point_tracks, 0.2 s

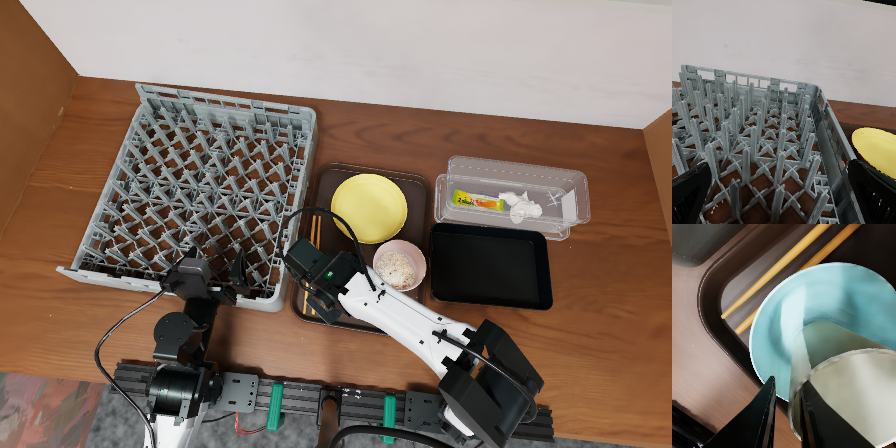R -4 154 816, -5 29 96, 69 -69 24, 16. L -227 57 750, 12 -87 47, 99 5 -15, 91. Camera 899, 2 -37 -93
0: (337.0, 290.7, 0.702)
1: (328.3, 304.3, 0.812)
2: (340.1, 291.8, 0.821)
10: (200.0, 315.7, 0.694)
11: (245.4, 255.8, 0.742)
12: (190.4, 252.1, 0.758)

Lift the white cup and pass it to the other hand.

0: (336.9, 290.3, 0.702)
1: (330.3, 302.0, 0.814)
2: (338.6, 293.1, 0.820)
